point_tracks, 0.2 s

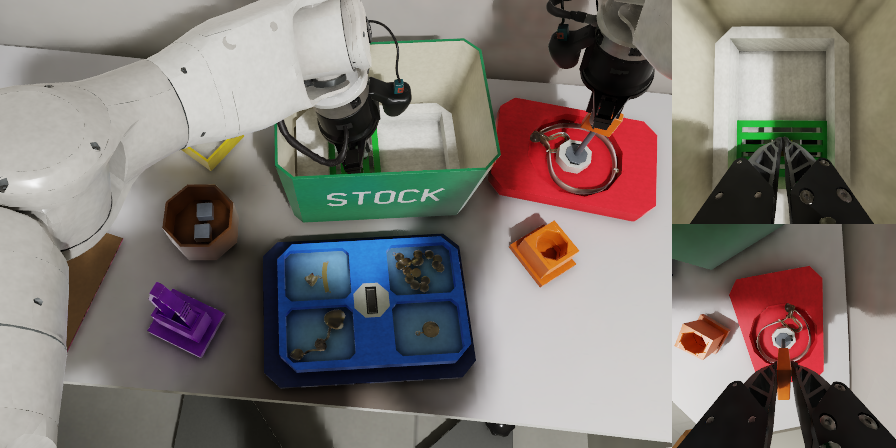R 351 -136 788, 15 45 88, 38 -85 37, 13. L 33 -102 851, 22 38 90, 6 92 -40, 0. Camera 787, 0 -40 -92
0: (628.4, 57.6, 0.682)
1: (600.0, 130.6, 0.782)
2: (605.5, 111.0, 0.794)
10: (341.8, 105.5, 0.743)
11: (359.8, 158.5, 0.847)
12: (358.8, 146.3, 0.855)

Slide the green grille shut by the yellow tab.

0: (628.5, 57.6, 0.682)
1: (601.3, 126.8, 0.784)
2: (604.6, 114.9, 0.791)
10: (338.4, 105.9, 0.743)
11: (356.2, 158.6, 0.847)
12: (355.2, 146.3, 0.855)
